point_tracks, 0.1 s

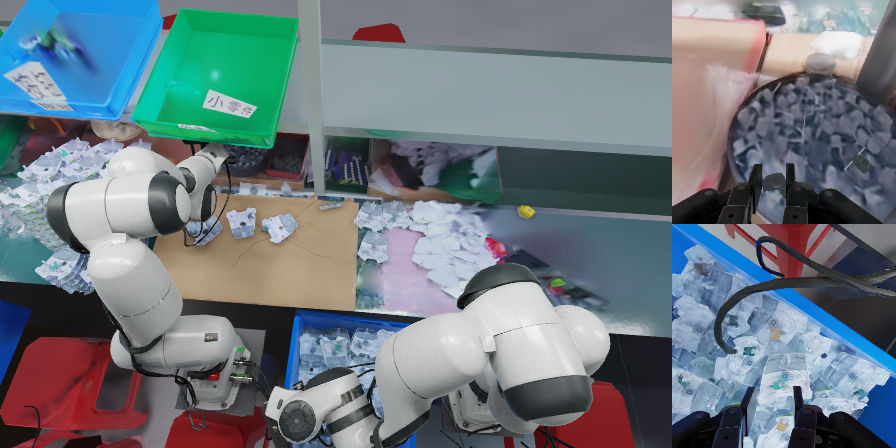R -69 501 968, 0 40 92, -46 -81 35, 35. L -397 -239 1225, -1 -38 92, 100 -1 1, 24. Camera 1155, 0 -40 -91
0: (307.6, 409.8, 0.858)
1: (315.2, 416.1, 0.958)
2: (306.5, 396.3, 0.977)
10: (210.9, 162.9, 1.114)
11: (228.2, 155.2, 1.225)
12: (215.7, 155.3, 1.225)

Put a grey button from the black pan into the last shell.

0: (307.6, 409.7, 0.858)
1: (315.2, 416.1, 0.958)
2: (306.5, 396.4, 0.977)
10: (210.1, 165.1, 1.109)
11: (224.1, 156.9, 1.220)
12: (218.3, 157.0, 1.220)
